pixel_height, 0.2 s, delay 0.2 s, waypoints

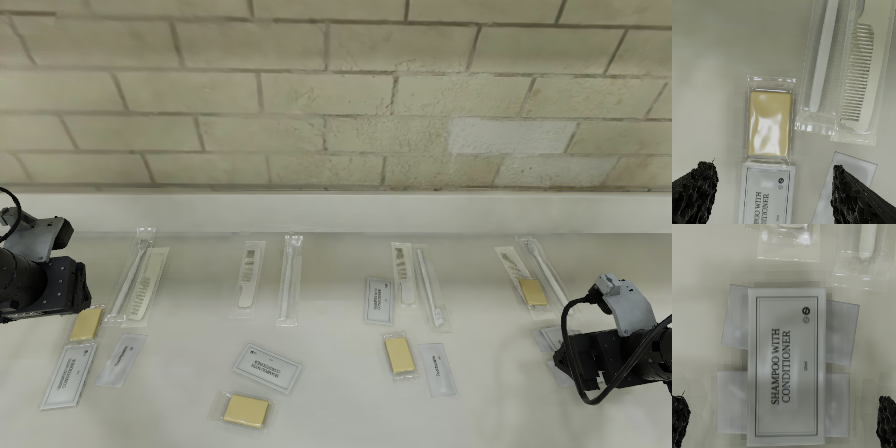R 383 507 270, -8 89 44, 98 1 17, 94. L -366 458 311, -6 92 38, 98 -1 18, 58. Camera 548, 2 69 73, 100 -3 0

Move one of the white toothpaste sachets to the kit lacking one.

R590356042499501500501 L076310049507505501501
